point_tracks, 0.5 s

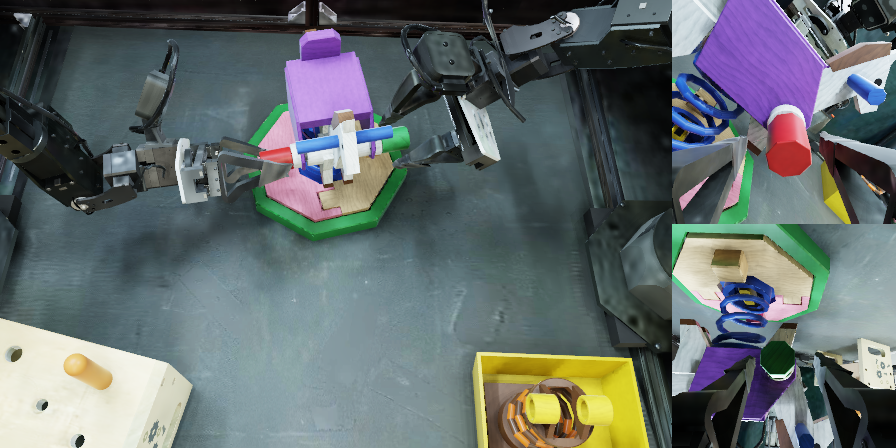R 69 -98 674, -76 38 53, 22 91 -34, 50. L -66 -71 666, 98 -16 10, 15 32 -93, 49. Camera 699, 5 -44 -90
0: (484.6, 90.9, 0.611)
1: (386.6, 116.7, 0.685)
2: (401.6, 167.4, 0.662)
10: (176.7, 179.3, 0.654)
11: (281.6, 170.8, 0.634)
12: (278.1, 157.6, 0.699)

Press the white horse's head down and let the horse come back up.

0: (523.9, 57.1, 0.568)
1: (414.8, 88.7, 0.642)
2: (431.8, 141.2, 0.620)
10: (130.0, 178.4, 0.639)
11: (238.3, 173.5, 0.627)
12: (235.4, 156.7, 0.691)
